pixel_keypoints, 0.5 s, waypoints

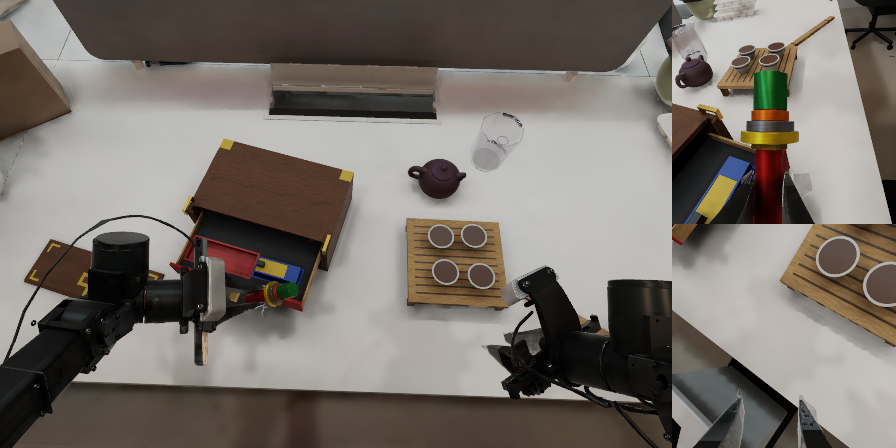R 226 163 577, -46 10 88, 83 -30 47, 34. L -118 107 624, 92 3 40, 10 95 -30, 16. Camera 750, 0 -44 -90

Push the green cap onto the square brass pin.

R803716532697712525721678527 L318582499405598520405578511
